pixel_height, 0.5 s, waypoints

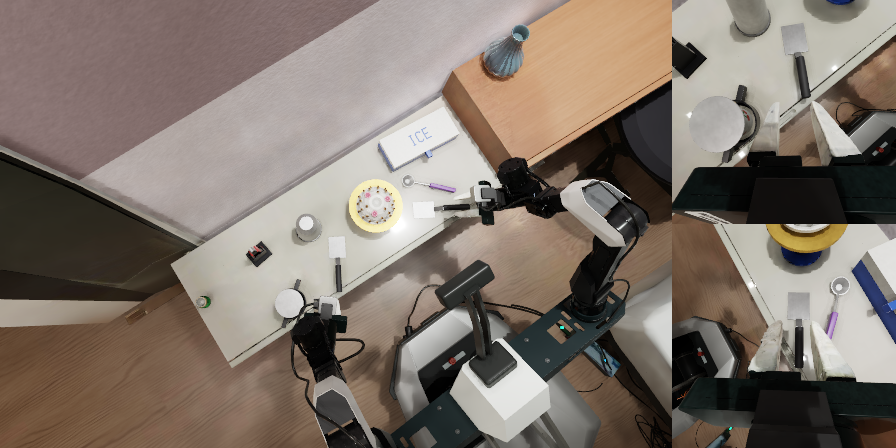R 330 1306 241, -77 64 -4, -5 0 100, 35. L -23 1310 -17, 7 73 67, 100 -1 -10, 36. Camera 1418, 0 99 15, 100 0 0

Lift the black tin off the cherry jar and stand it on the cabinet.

R460206114500500500501 L307326108502510501501
